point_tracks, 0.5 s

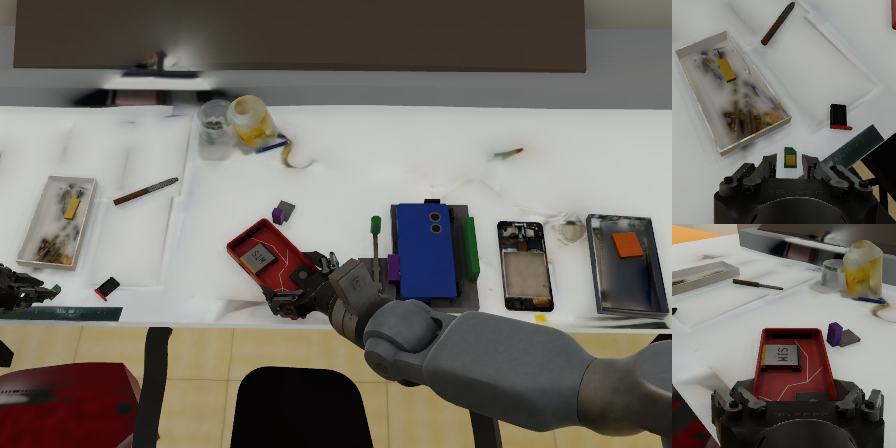R -85 74 1091, -58 -24 78, 74 -56 37, 84. L -448 99 1057, 29 13 95, 81 50 -32, 28. Camera 965, 0 -54 -84
0: (325.1, 294.9, 0.997)
1: (256.9, 290.4, 1.071)
2: (307.2, 251.7, 1.110)
10: (-15.9, 285.1, 0.944)
11: (55.3, 297.0, 1.050)
12: (34.3, 280.4, 1.065)

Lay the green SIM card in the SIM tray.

0: (325.2, 294.9, 0.997)
1: (267.3, 282.5, 1.079)
2: (297.4, 259.2, 1.102)
10: (-7.1, 287.5, 0.958)
11: (62.2, 298.6, 1.065)
12: (41.7, 282.7, 1.080)
